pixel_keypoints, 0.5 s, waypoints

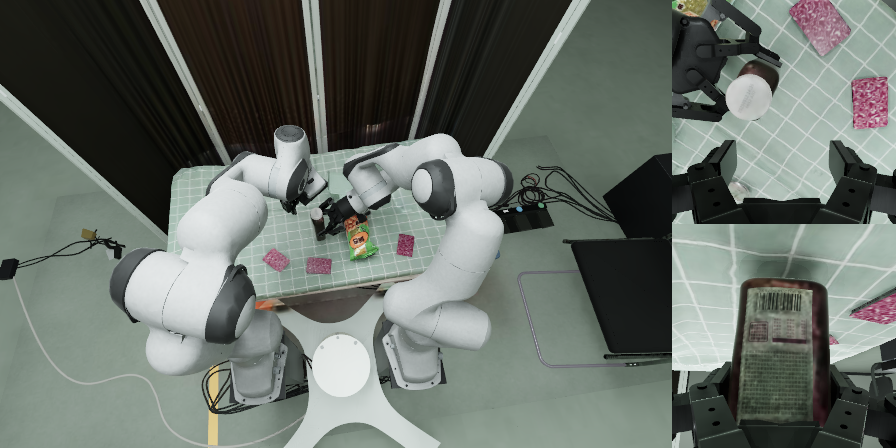R -64 6 1242, -80 50 32, 33 83 -46, 58. L -110 -65 1108, 0 47 89, -69 64 -34, 64. Camera 1188, -2 -46 -89

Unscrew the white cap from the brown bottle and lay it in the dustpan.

R509476513480493504484507520 L477442531471484528488460528
